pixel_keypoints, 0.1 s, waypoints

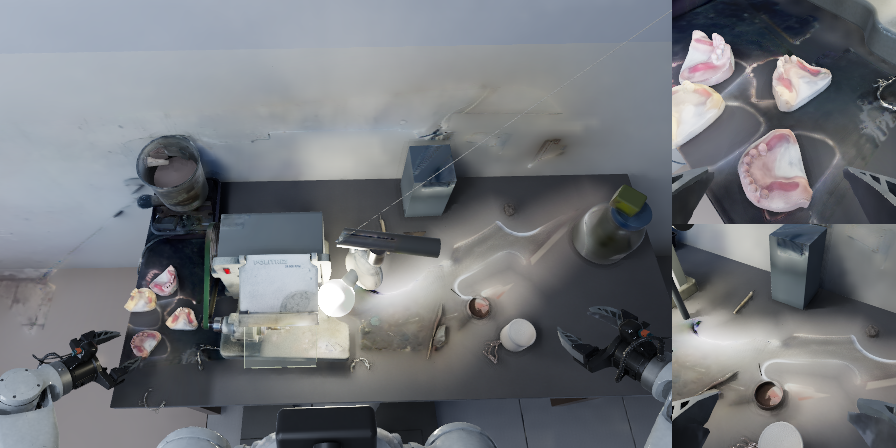R 488 201 960, -42 -36 83, 86 -46 23, 79. L -511 301 1163, 49 -17 86, 74 61 -29, 79. Camera 1251, 0 -44 -90

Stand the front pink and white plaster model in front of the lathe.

L255711526312701524288661524
